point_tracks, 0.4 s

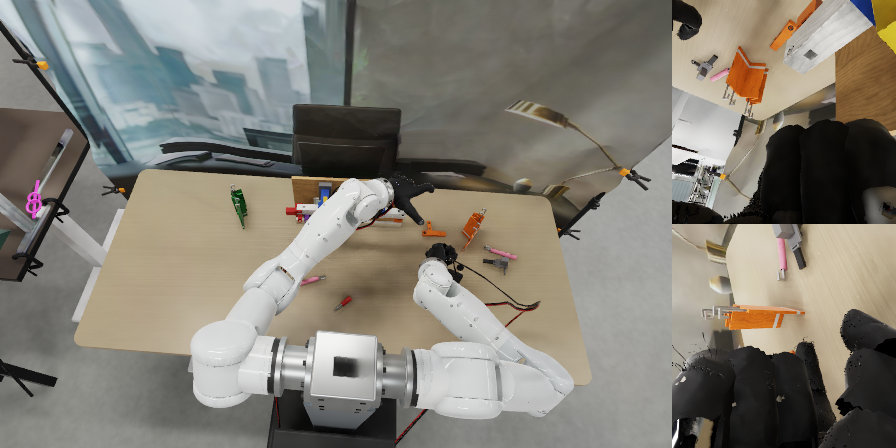R 358 129 1248, 65 42 63, -1 84 -54, 32, tips -26 -130 205, -20 -167 199, -21 -125 110, -6 -125 109, 8 -117 98. L 230 -47 1177, 53 66 54, 41 -75 51, 93, tips -69 79 201, -51 214 202, -19 123 108, -9 124 93, 8 116 92. Camera 1262, 2 -50 -86
0: (431.2, 250.8, 1.172)
1: (449.1, 257.9, 1.262)
2: (451.5, 272.7, 1.234)
3: (-0.026, -0.130, 0.205)
4: (-0.020, -0.167, 0.199)
5: (-0.021, -0.125, 0.110)
6: (-0.006, -0.125, 0.109)
7: (0.008, -0.117, 0.098)
10: (395.9, 178.9, 1.112)
11: (419.7, 194.4, 1.206)
12: (407.8, 222.3, 1.148)
13: (-0.069, 0.079, 0.201)
14: (-0.051, 0.214, 0.202)
15: (-0.019, 0.123, 0.108)
16: (-0.009, 0.124, 0.093)
17: (0.008, 0.116, 0.092)

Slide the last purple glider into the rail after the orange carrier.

0: (465.0, 259.4, 1.169)
1: (470.8, 267.5, 1.275)
2: (468.5, 283.3, 1.252)
4: (-0.019, -0.167, 0.199)
10: (395.9, 178.8, 1.112)
11: (419.7, 194.3, 1.206)
12: (407.7, 222.4, 1.148)
13: (-0.068, 0.079, 0.201)
14: (-0.050, 0.214, 0.202)
